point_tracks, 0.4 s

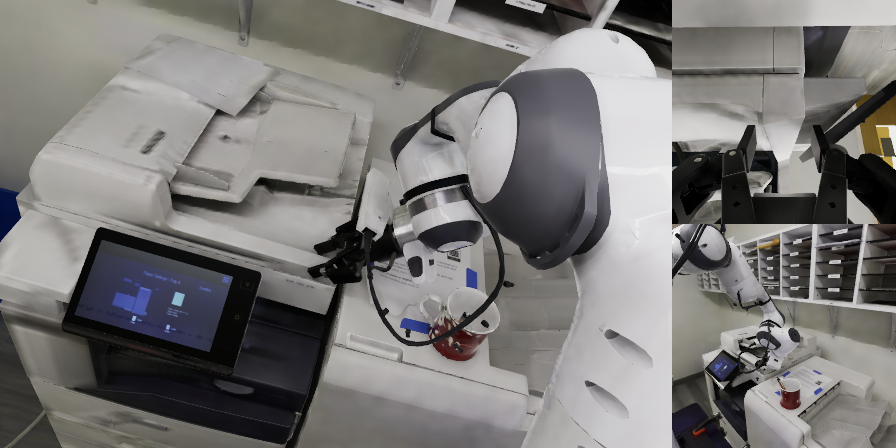R -33 64 912, -84 29 45, -16 67 -73, 53. Camera 727, 21 -68 -70
0: (377.1, 241.4, 0.858)
1: (321.3, 246.0, 0.939)
2: (313.7, 275.4, 0.886)

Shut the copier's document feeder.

0: (378.1, 240.8, 0.857)
1: (322.2, 245.3, 0.938)
2: (314.5, 275.1, 0.884)
